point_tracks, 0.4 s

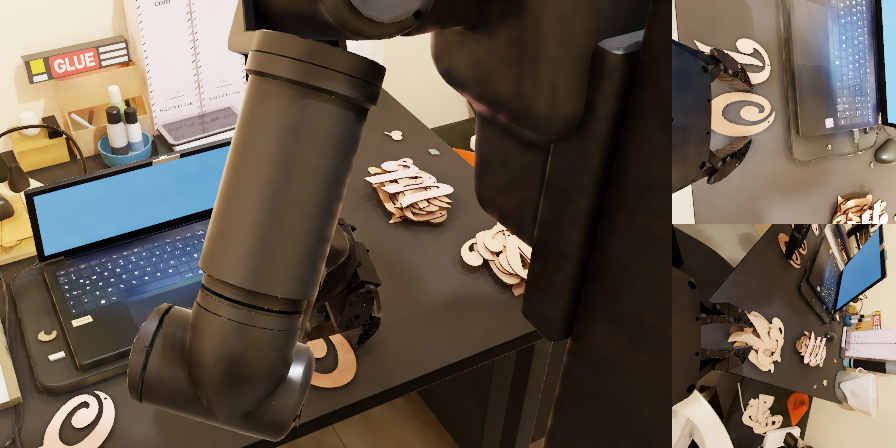R 320 39 1238, -62 33 72, 56 -46 69, 33. L -23 172 1143, -14 53 84, 93 -23 30, 91. Camera 838, 0 -79 -61
0: (621.7, 223.9, 1.152)
1: (545.0, 259.0, 1.220)
2: (558.7, 241.7, 1.257)
10: (330.9, 310.5, 1.043)
11: (356.8, 338.7, 1.159)
12: (280.8, 360.8, 1.126)

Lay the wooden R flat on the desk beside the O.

0: (617.8, 230.5, 1.160)
1: (541.8, 264.9, 1.228)
2: (555.5, 247.7, 1.264)
10: (330.9, 310.5, 1.043)
11: (356.6, 338.8, 1.159)
12: (281.0, 360.8, 1.127)
